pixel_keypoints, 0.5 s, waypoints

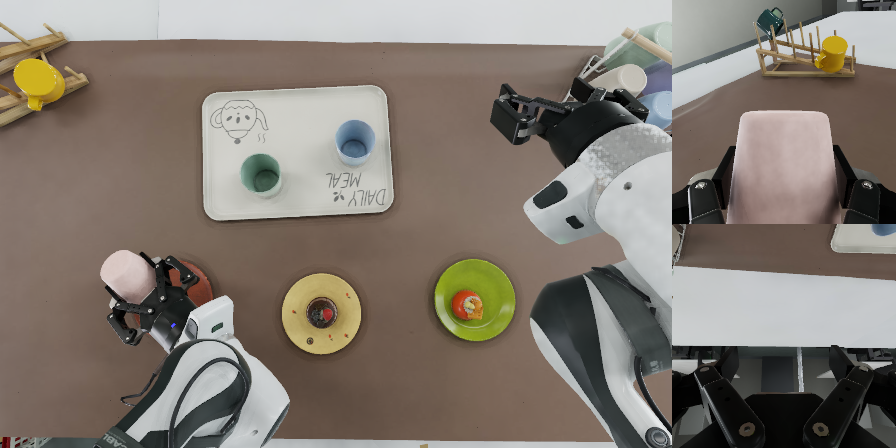R 248 -167 532, -8 -65 76, -100 9 -3, 87. L -339 79 708, -75 -56 34, 65 -72 25, 69. Camera 862, 1 -12 -99

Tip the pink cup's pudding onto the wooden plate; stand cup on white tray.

R752369500745292500656302500 L333645488297560482274594496
